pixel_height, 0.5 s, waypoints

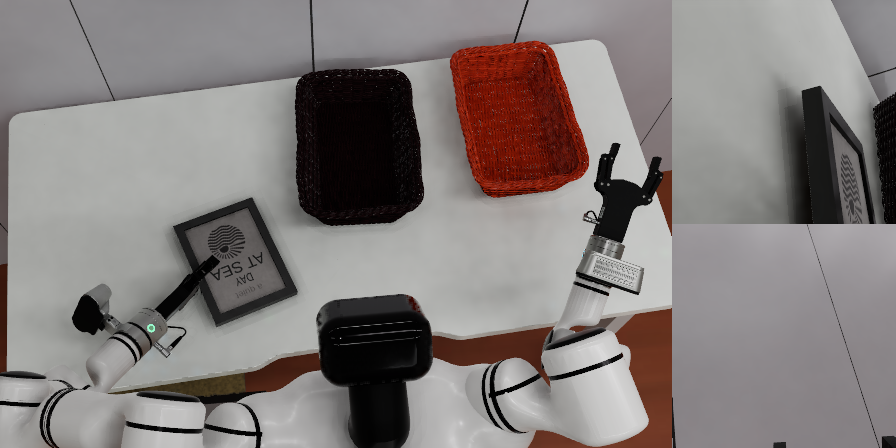R 474 1168 641, 32 -41 86, 95 16 -27, 62. L -229 1362 521, 48 42 77, 44 -87 20, 60. Camera 1402, 0 91 41, 100 0 0

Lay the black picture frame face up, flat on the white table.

L203272043487499527502
